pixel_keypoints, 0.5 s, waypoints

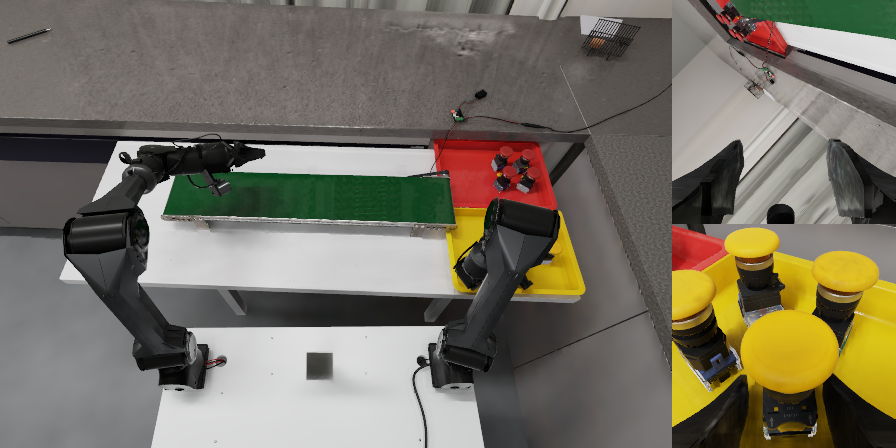R 467 79 959, 78 -13 61, 48 75 -46, 46. L -185 -161 865, 85 -17 50, -52 -11 85, 48. Camera 896, 0 -50 -87

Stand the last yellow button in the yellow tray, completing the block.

R646564439663531446684567440 L367401497415396500426394493
